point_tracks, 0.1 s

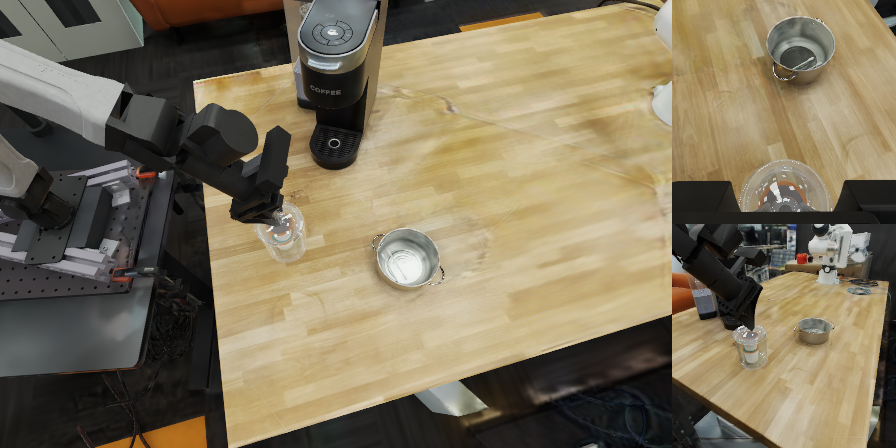R -111 -15 606, 65 38 65, -7 89 -45, 24. Camera 664, -1 -45 -89
0: (216.1, 185.1, 0.528)
1: (276.8, 205.0, 0.616)
2: (273.0, 226.4, 0.596)

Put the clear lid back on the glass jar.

0: (217.5, 187.7, 0.532)
1: (276.5, 210.3, 0.618)
2: (273.5, 226.4, 0.603)
